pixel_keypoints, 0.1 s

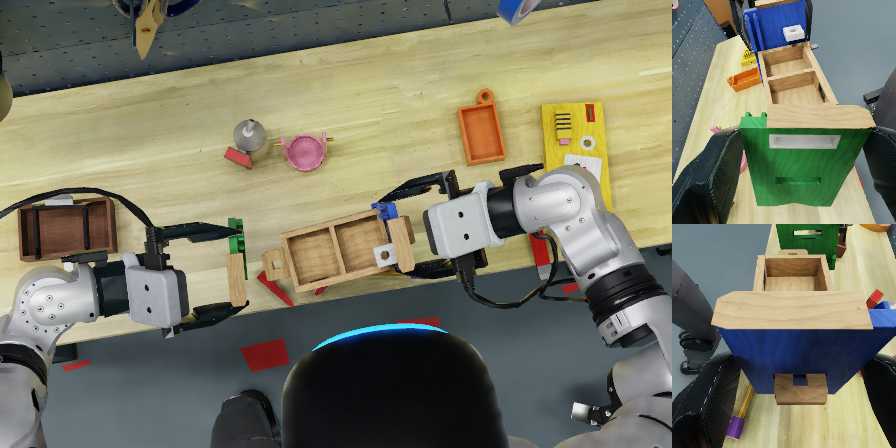R 62 10 910, -86 20 47, -25 -97 -5, 66. L -99 44 885, 93 -14 35, 8 98 18, 66. Camera 1029, 0 -17 -99

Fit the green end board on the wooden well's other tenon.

R676479500567548499556483501 L281612510409603493400536504
